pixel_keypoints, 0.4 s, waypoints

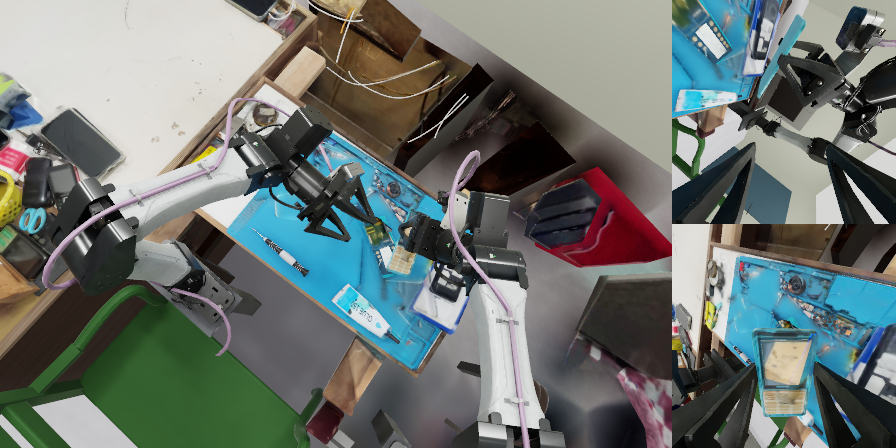R 152 19 841, -43 -19 89, 83 30 46, 55. L 34 5 761, 74 65 17, 53 -40 -75, 71. Camera 963, 0 -24 -97

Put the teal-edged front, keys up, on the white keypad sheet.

R610518514564517536597521513 L457422482525472536483515495
